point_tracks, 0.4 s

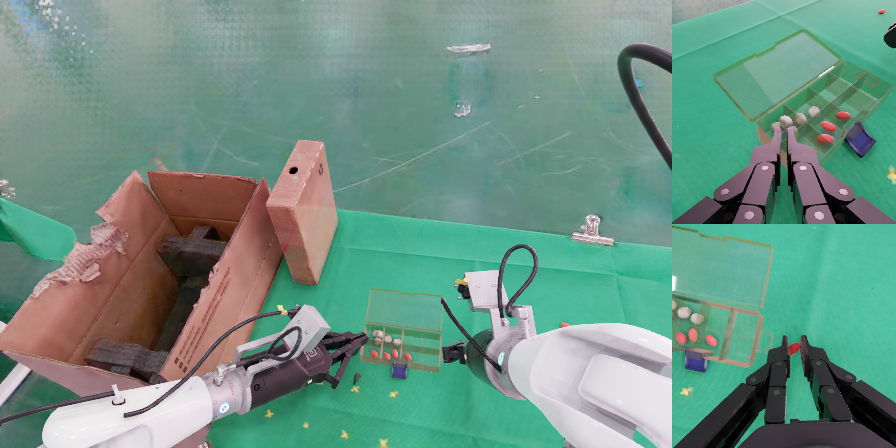R 220 203 680, 9 21 97, 99 -9 -7, 12. L 44 206 729, 76 -9 65, 57 57 -59, 4. Camera 725, -12 -65 -75
0: (488.7, 353.5, 0.563)
1: (458.9, 347.2, 0.681)
2: (478.3, 345.8, 0.679)
10: (306.7, 360.7, 0.651)
11: (365.2, 344.9, 0.721)
12: (356.9, 334.9, 0.736)

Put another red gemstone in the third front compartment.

0: (455.2, 361.7, 0.568)
1: (428.3, 350.3, 0.686)
2: (439.9, 347.6, 0.687)
10: (306.5, 363.6, 0.653)
11: (364.4, 348.2, 0.724)
12: (356.5, 338.5, 0.737)
